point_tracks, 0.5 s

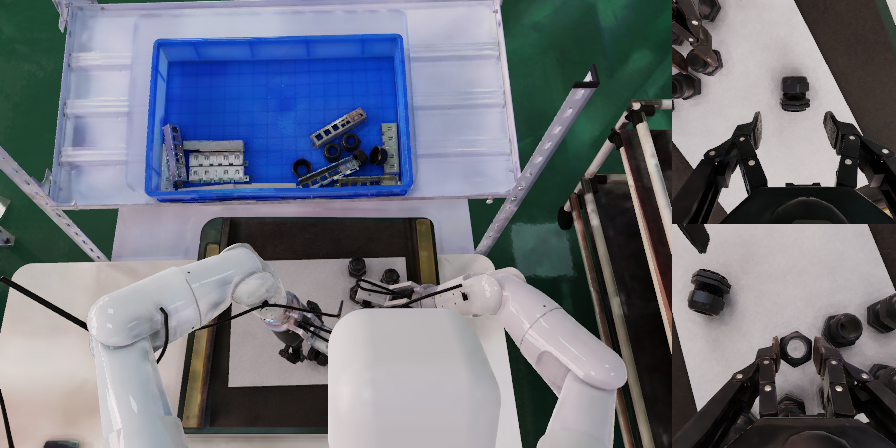R 60 203 1373, -50 22 84, 27 -88 39, 30. L -51 254 1301, 22 41 88, -47 84 -27, 61. Camera 1441, 0 -41 -91
0: (393.8, 308.5, 1.273)
1: (359.8, 324.6, 1.363)
2: (365.6, 303.6, 1.383)
10: (296.3, 328.6, 1.195)
11: (302.8, 360.3, 1.290)
12: (321.0, 326.5, 1.312)

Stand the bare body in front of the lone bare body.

0: (392.1, 309.6, 1.284)
1: (360.1, 318.9, 1.380)
2: (362.3, 310.7, 1.388)
10: (297.2, 332.7, 1.210)
11: (302.6, 363.2, 1.306)
12: (321.3, 329.5, 1.328)
